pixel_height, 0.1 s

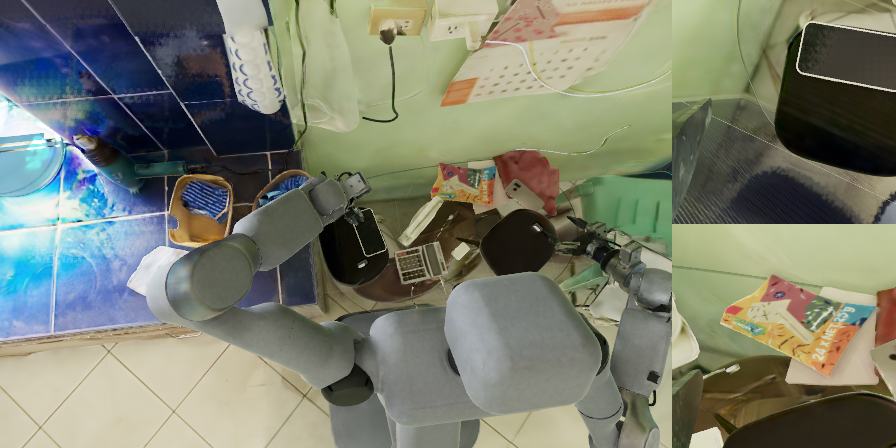R 637 1197 306, -40 61 68, 87 2 50, 88. L 42 1103 352, 25 92 30, 50 15 -85, 80. Camera 1569, 0 97 25, 100 0 0

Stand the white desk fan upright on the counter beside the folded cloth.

L369209419502494488501
